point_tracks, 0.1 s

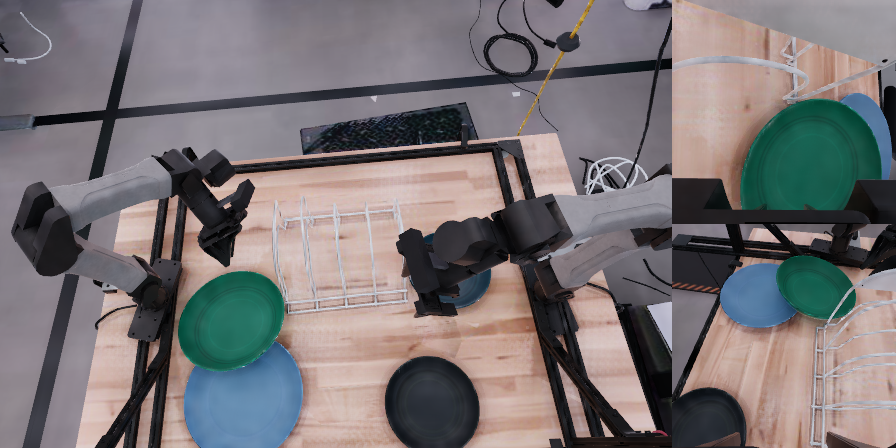R 140 125 785, -66 46 59, -21 -87 45, 74. L -247 77 991, 51 74 43, -2 51 -86, 33. Camera 1028, -8 -43 -90
0: (470.7, 266.7, 0.715)
1: (422.0, 319.4, 0.764)
2: (406.6, 270.0, 0.806)
10: (191.7, 218.2, 0.939)
11: (223.7, 264.9, 0.968)
12: (229.1, 251.4, 1.013)

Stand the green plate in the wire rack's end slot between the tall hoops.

10: (190.8, 219.5, 0.977)
11: (215.8, 268.3, 0.994)
12: (221.4, 258.0, 1.042)
